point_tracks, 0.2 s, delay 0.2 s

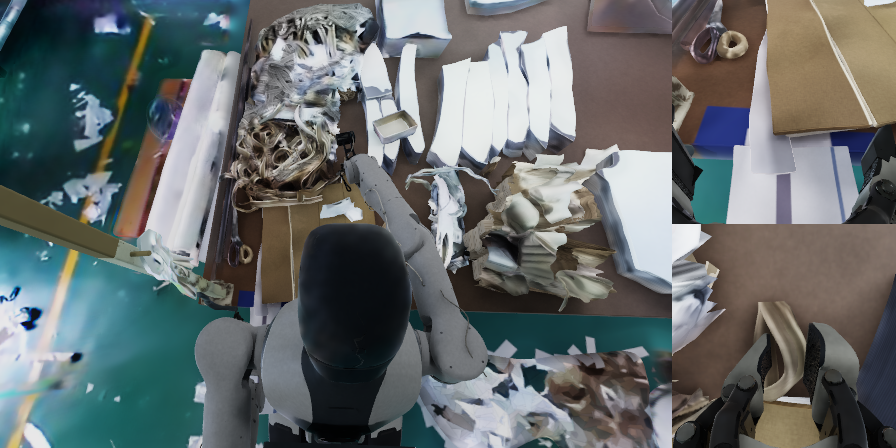R 60 -243 1300, -10 -28 95, 97 -24 3, 25. L -247 280 1063, 3 -87 48, 100 2 -2, 121. Camera 1166, -1 -33 -94
0: (356.1, 165.8, 1.186)
1: (345.7, 163.7, 1.299)
2: (356.8, 161.0, 1.301)
10: (253.5, 350.7, 1.005)
11: (281.0, 311.9, 1.062)
12: (237.5, 310.5, 1.065)

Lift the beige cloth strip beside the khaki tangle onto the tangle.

0: (356.1, 165.6, 1.186)
1: (345.9, 163.4, 1.300)
2: (356.7, 160.8, 1.301)
10: (253.5, 350.8, 1.005)
11: (281.0, 311.8, 1.062)
12: (237.5, 310.5, 1.065)
